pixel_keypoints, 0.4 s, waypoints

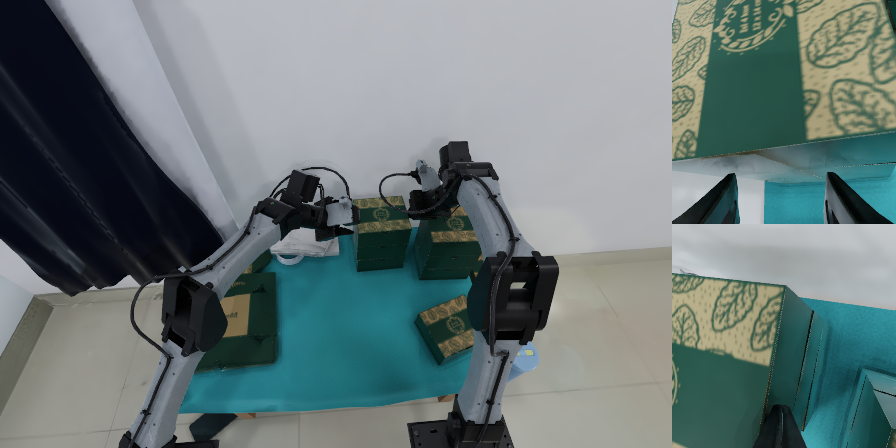R 194 -28 838, -38 25 89, 92 -3 40, 0. L 32 -1 853, 75 13 65, 7 96 -27, 44. Camera 833, -3 -62 -78

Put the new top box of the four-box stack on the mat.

R601464505568487504574488504 L480487501517513502515478501
